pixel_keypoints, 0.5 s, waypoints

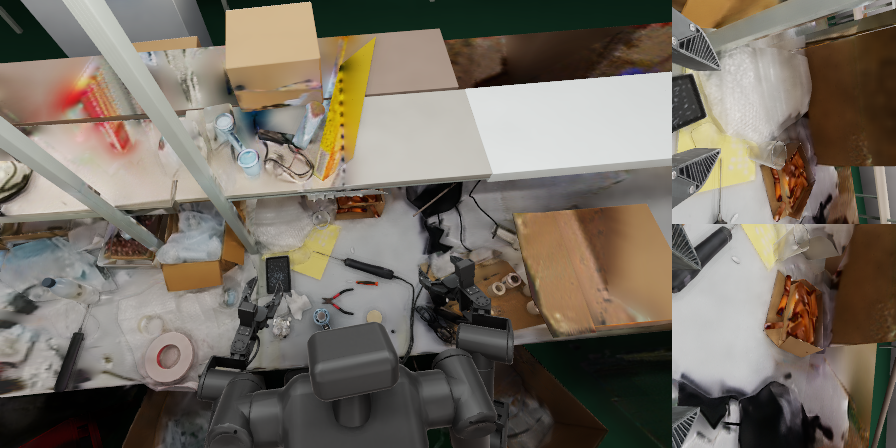R 318 119 1108, -30 -45 84, 93 -34 15, 108. L -220 185 1104, 17 -68 71, 98 22 -3, 72. Camera 1289, -2 -42 -91

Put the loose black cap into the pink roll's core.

L407640497432619519423606519
